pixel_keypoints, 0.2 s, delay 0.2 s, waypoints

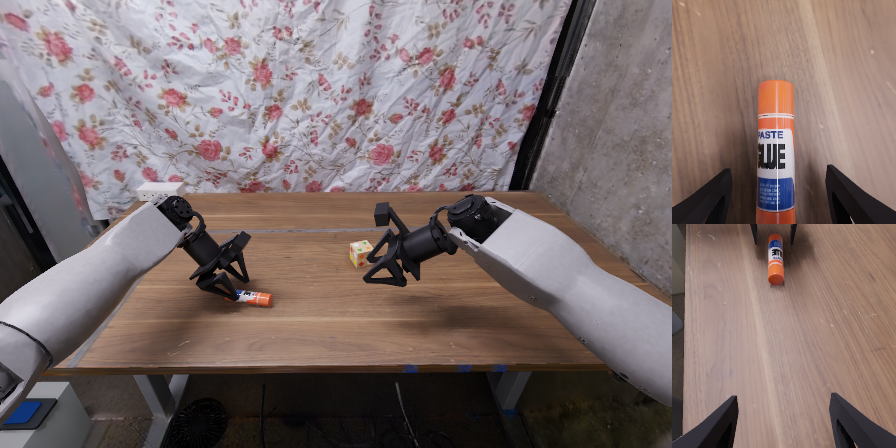R 69 86 651, -77 44 47, 21 -51 83, 57. L -216 141 740, 56 76 32, -19 50 -84, 58. Base. Camera 549, 0 -85 -52

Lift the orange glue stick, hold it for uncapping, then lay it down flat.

R589529499532586497537546503 L370547516397625510413588517 B499500500
